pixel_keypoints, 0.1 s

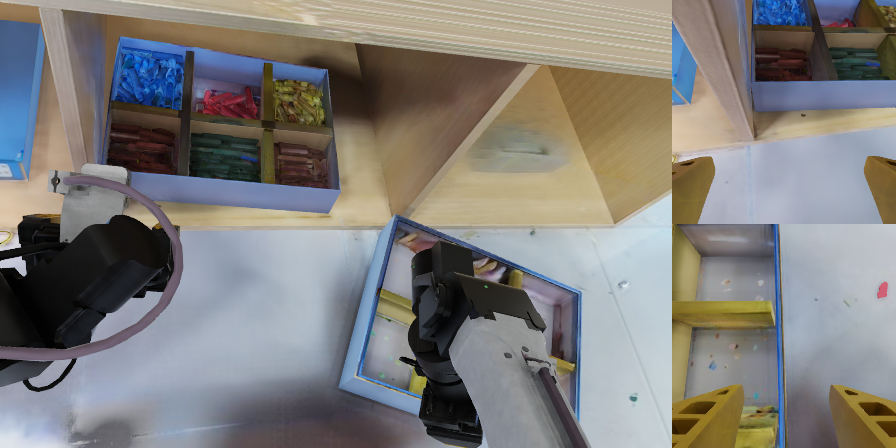R 159 218 651, 34 60 73, -26 80 -54, 51. L -249 4 604, -12 -44 89, 98 9 17, 93. Camera 691, 29 -46 -84

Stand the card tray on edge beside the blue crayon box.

R615715514636735510629815515 L247592500333512501223499499
